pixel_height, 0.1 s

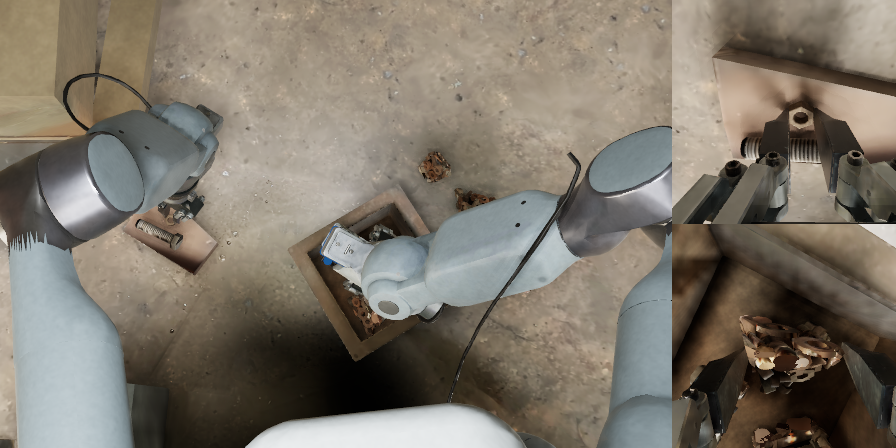R 42 1398 256, -12 96 27, 48 -18 86, 62. L -261 1415 321, -19 97 -12, 85 10 -52, 16. Camera 1450, 0 98 21, 100 0 0

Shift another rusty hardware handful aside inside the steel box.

R362258053499494504459 L172218035500500500484
